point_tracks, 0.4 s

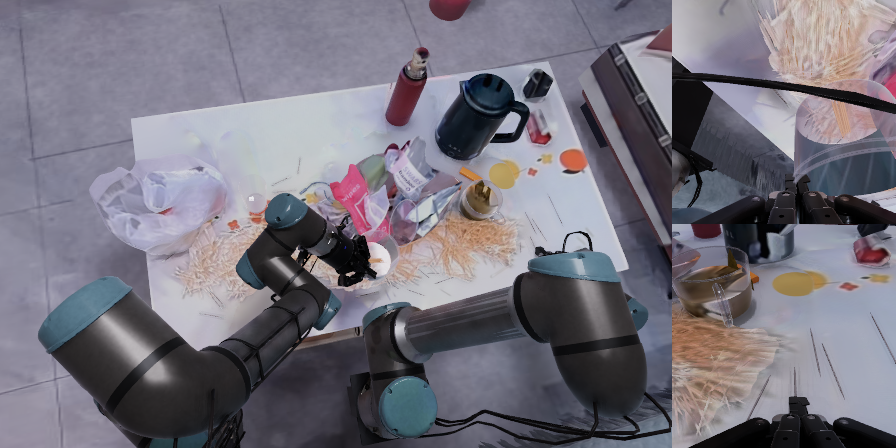R 564 78 1308, -28 -42 86, 95 -26 19, 1. L 81 117 1121, 61 47 65, 33 -88 33, 4. Camera 1236, 9 -32 -94
0: (570.9, 274.3, 1.204)
1: (536.8, 253.1, 1.306)
2: (543.2, 251.1, 1.310)
10: (339.7, 251.8, 1.044)
11: (371.6, 268.9, 1.125)
12: (368.5, 278.2, 1.117)

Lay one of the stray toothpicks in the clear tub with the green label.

0: (581.4, 276.3, 1.168)
1: (545.7, 254.3, 1.270)
2: (552.1, 252.3, 1.273)
10: (339.6, 251.9, 1.044)
11: (371.3, 269.8, 1.124)
12: (368.6, 277.6, 1.118)
